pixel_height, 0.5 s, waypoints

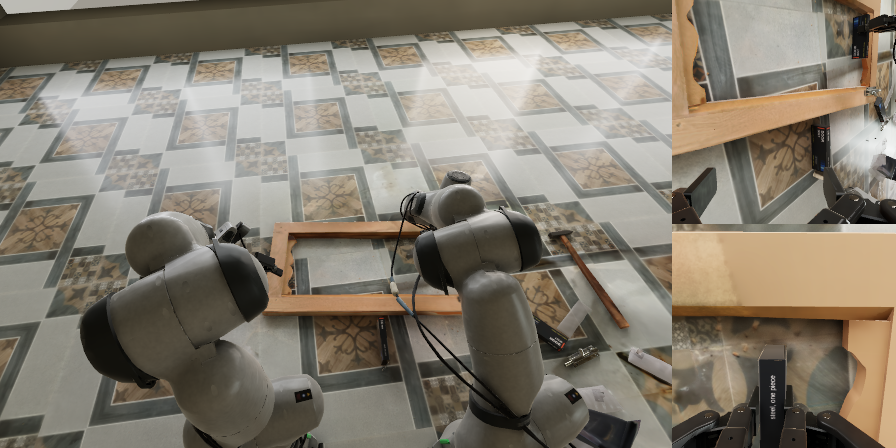R 340 1055 746, 0 100 0, 100 0 1, 22. L -205 890 521, 71 71 -3, 70 -71 -3, 89. Camera 1091, -2 77 63, 100 2 0

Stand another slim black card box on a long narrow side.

R435247035501499501499 L273280200500500500501
